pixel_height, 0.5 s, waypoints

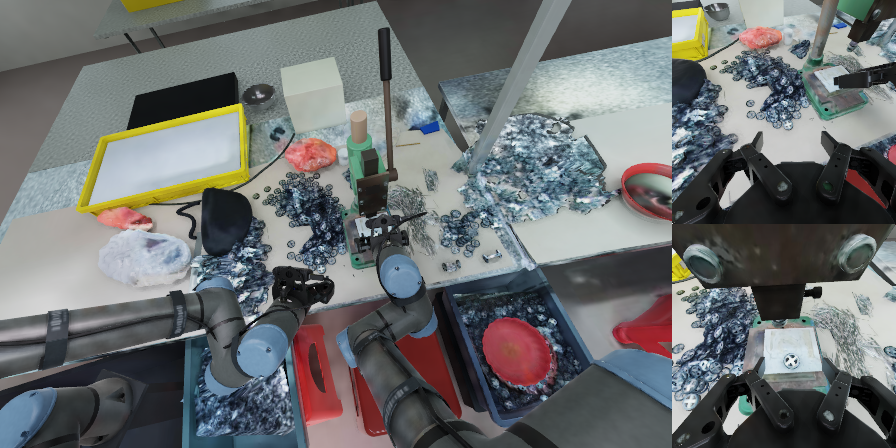R 41 745 370, -9 72 69, 99 0 13, 87. L -151 705 228, 10 74 67, 99 0 -15, 88. Camera 822, -10 87 48, 99 12 0

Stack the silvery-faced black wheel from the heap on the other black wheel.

R379235095500500500501 L311277117
